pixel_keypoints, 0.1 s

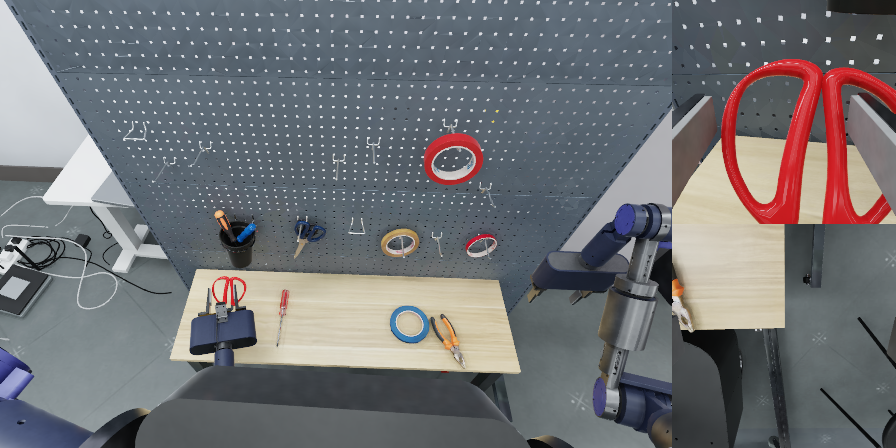R 515 176 911, 2 59 81, 100 4 -5, 90. L -316 189 1067, -23 -68 69, 97 -11 22, 60. Camera 1092, -1 -63 -78

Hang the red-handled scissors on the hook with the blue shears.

R738572501 L393662492401599478386600486
